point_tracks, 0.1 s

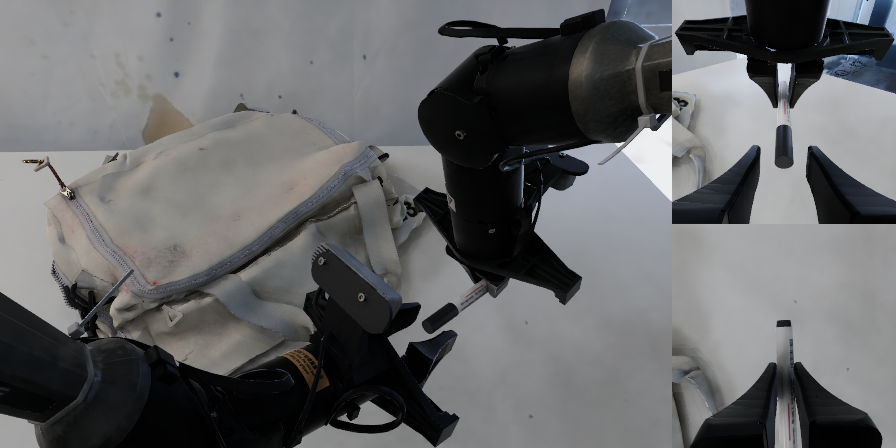R 157 54 466, 28 60 75, 62 48 -62, 12. L 81 96 422, 76 -17 62, 62 49 -62, 36. Camera 449, -1 -78 -63
0: (487.0, 201.9, 0.376)
1: (478.6, 269.4, 0.476)
2: (505.0, 287.0, 0.456)
10: (322.6, 379.3, 0.347)
11: (448.7, 349.5, 0.405)
12: (403.5, 310.6, 0.439)

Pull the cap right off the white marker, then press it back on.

0: (487.0, 201.9, 0.376)
1: (483.4, 272.6, 0.472)
2: (499.9, 283.6, 0.460)
10: (331.3, 374.3, 0.351)
11: (454.4, 345.1, 0.409)
12: (409.4, 307.2, 0.444)
